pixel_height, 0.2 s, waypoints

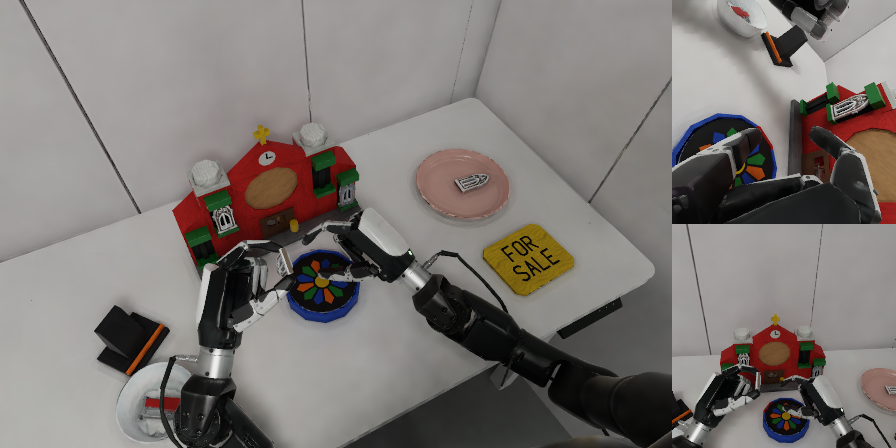R -37 672 433, -90 42 -10, -39 -70 60, 46, tips -10 116 178, -8 185 179, -9 118 108, -35 125 113, -59 129 105. L -75 545 340, 90 -39 20, -37 -42 83, 31, tips 8 123 181, 8 176 179, 12 122 112, 39 125 116, 64 129 106. Camera 789, 0 80 60, 100 0 0

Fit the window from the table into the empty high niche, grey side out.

R317258121496499503507t500501500i500500500 L292265246502503498484t500500500
